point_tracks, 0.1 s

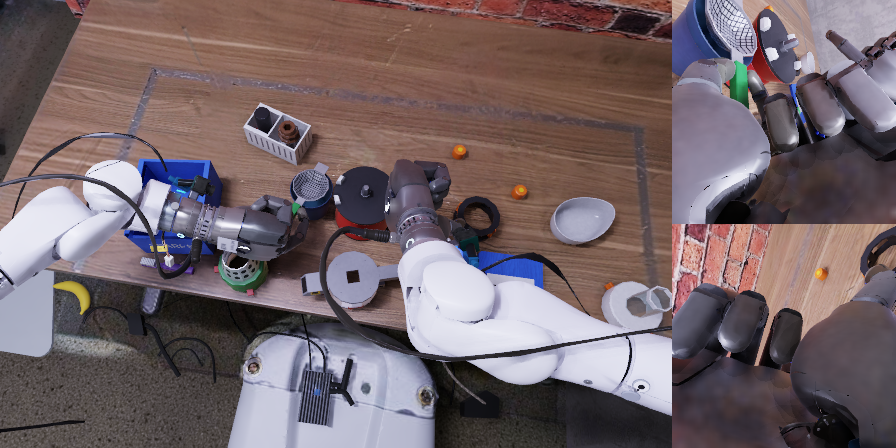R 166 -44 696, 74 -26 62, 54 78 -31, 87, tips -63 -115 233, -65 -217 233, -20 -138 138, 3 -141 131, 16 -149 122. L -70 -26 777, 51 -57 65, 86 39 -33, 10, tips -65 161 207, -65 181 211, -36 150 119, -14 155 117, 2 161 108. Camera 810, 0 -36 -93
0: (392.7, 214.6, 0.621)
1: (423.8, 169.0, 0.713)
2: (467.0, 222.5, 0.679)
3: (-0.063, -0.115, 0.233)
4: (-0.065, -0.217, 0.233)
5: (-0.020, -0.138, 0.138)
6: (0.003, -0.141, 0.131)
7: (0.016, -0.149, 0.122)
10: (250.6, 251.4, 0.699)
11: (302.3, 211.9, 0.772)
12: (287.6, 205.2, 0.781)
13: (-0.065, 0.161, 0.207)
14: (-0.065, 0.181, 0.211)
15: (-0.036, 0.150, 0.119)
16: (-0.014, 0.155, 0.117)
17: (0.002, 0.161, 0.108)

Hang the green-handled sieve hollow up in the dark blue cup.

0: (392.8, 214.5, 0.621)
1: (423.3, 168.3, 0.713)
2: (467.6, 223.1, 0.679)
10: (251.9, 253.8, 0.705)
11: (300.9, 213.4, 0.779)
12: (291.2, 209.0, 0.786)
13: (-0.065, 0.161, 0.208)
14: (-0.065, 0.180, 0.210)
